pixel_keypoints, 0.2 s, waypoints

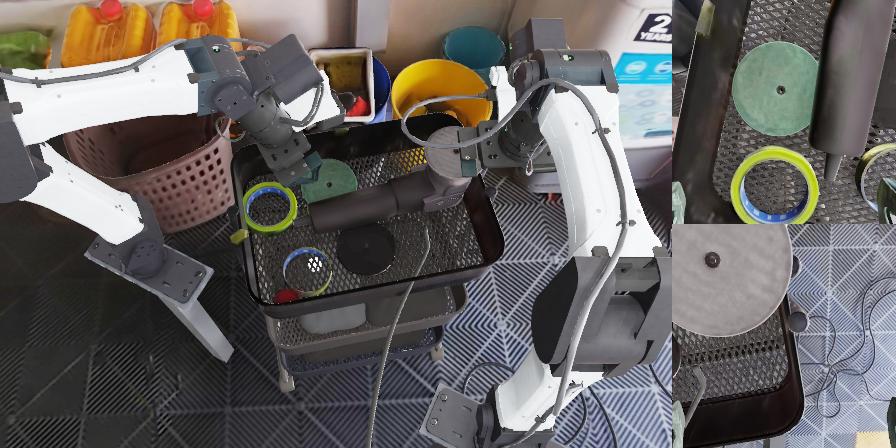R 240 -83 796, 2 27 96, 100 -5 -1, 98. L -60 -110 858, 31 26 91, 46 80 -39, 94. Camera 885, 0 -43 -90

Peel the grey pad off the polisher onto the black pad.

R673345528609410519687399525 L446366514491455512464374511
